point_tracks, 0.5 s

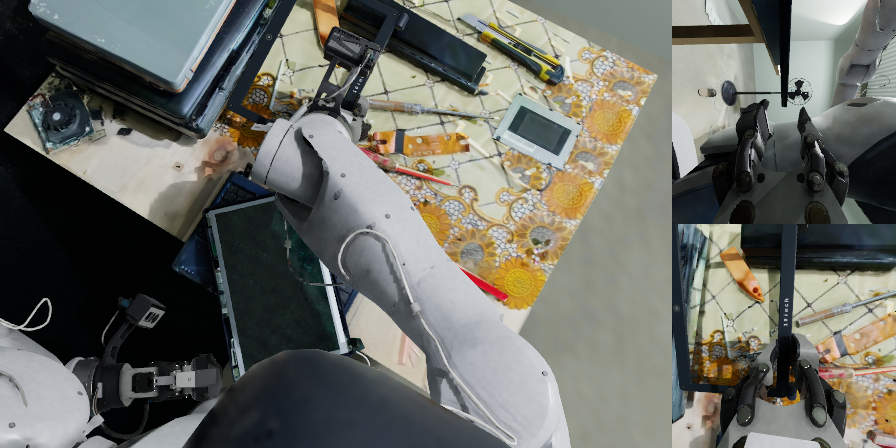R 15 -174 872, 21 -46 86, 91 41 0, 16. L -168 206 793, 100 -8 3, 0 -27 -96, 37. Camera 843, 0 -27 -96
0: (328.8, 132.7, 0.768)
1: (335.3, 101.3, 0.872)
2: (357.5, 111.3, 0.872)
10: (121.6, 385.0, 0.789)
11: (206.9, 376.5, 0.766)
12: (215.3, 377.4, 0.820)

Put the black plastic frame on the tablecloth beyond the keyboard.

0: (328.2, 137.3, 0.781)
1: (338.9, 109.1, 0.886)
2: (351.0, 114.7, 0.886)
10: (121.5, 384.9, 0.789)
11: (206.8, 376.4, 0.766)
12: (215.2, 377.3, 0.820)
